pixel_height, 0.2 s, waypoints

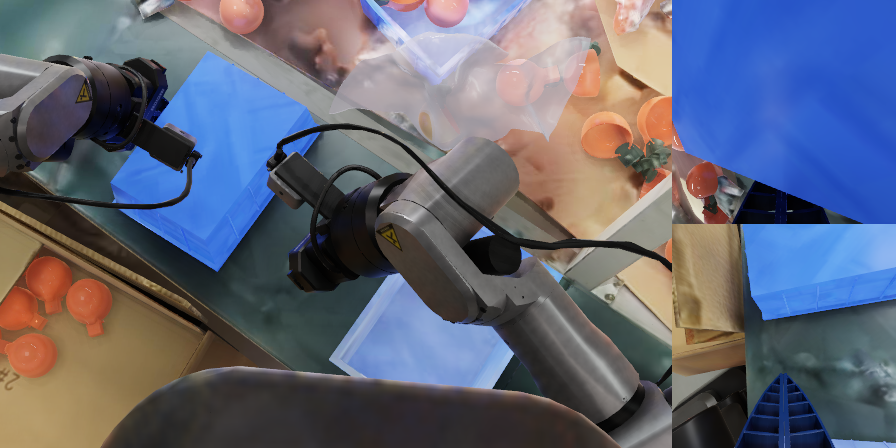R -43 817 220, -49 87 12, 61 24 75, 0. L -230 885 438, 27 90 35, -51 45 -74, 0. Camera 932, 0 95 30, 100 0 0

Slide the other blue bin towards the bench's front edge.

R299256115500500500500 L183128043495506495500
